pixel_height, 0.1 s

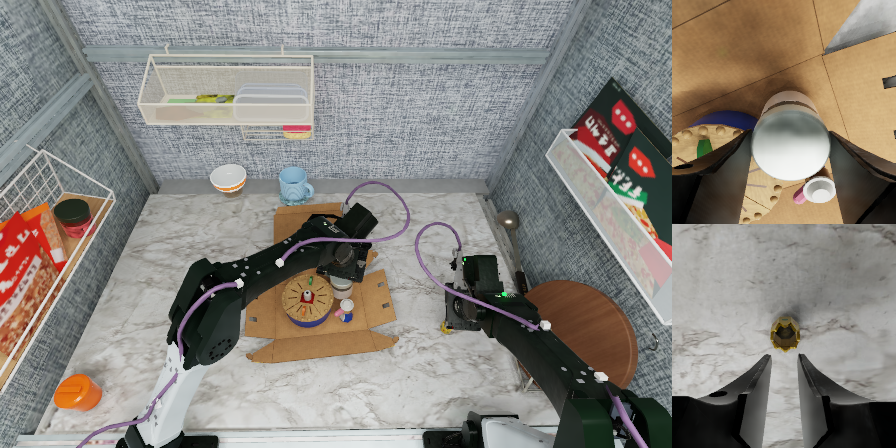R 291 744 337, 4 88 48, 100 -1 -6, 22. L 27 718 448, 14 89 44, 97 -2 -26, 60. Camera 806, 1 76 65, 100 -1 0

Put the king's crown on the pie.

R452318066502499501501 L344272094504497500460
